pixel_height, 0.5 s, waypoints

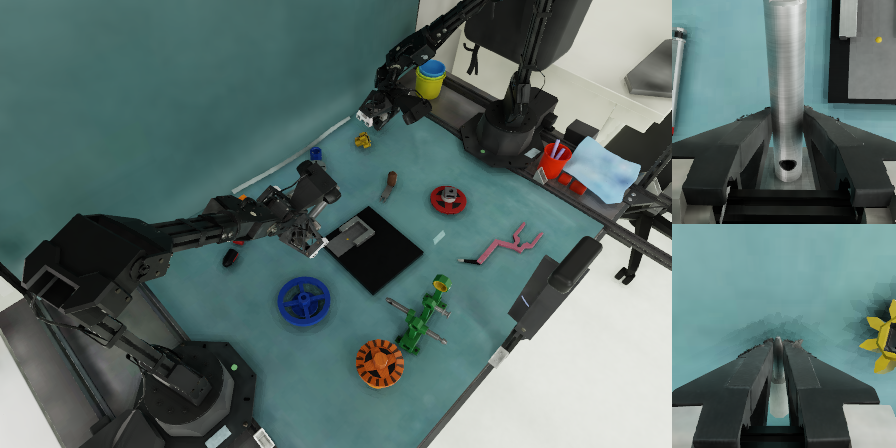R 112 805 934, -10 99 10, -72 -1 -70, 4. L -64 739 558, 27 79 56, 67 27 -69, 16. Camera 824, 0 80 60, 100 0 0

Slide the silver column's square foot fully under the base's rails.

R378126020500500500496 L317236082538518439485
